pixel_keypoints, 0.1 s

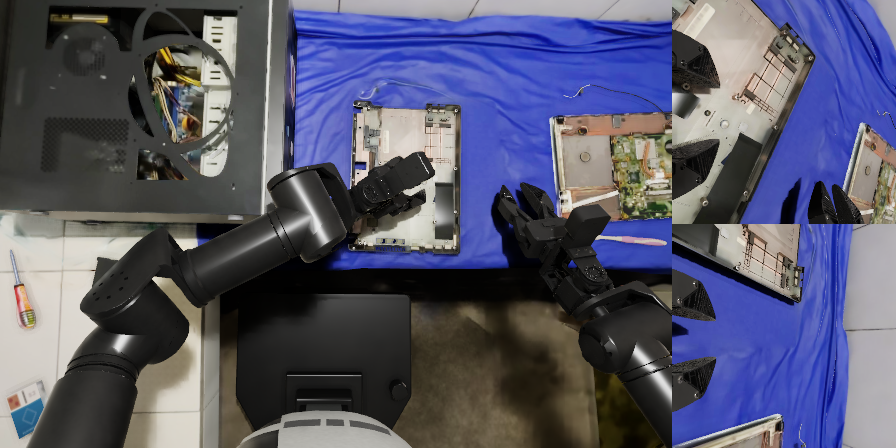R 374 -75 805, -12 -73 67, 99 -13 4, 36. L 168 -96 815, 60 -27 75, 47 88 -6, 52. Camera 843, 3 -8 -100

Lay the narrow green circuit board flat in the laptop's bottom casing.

R704510500662449500690444500 L552446474590453476572404477
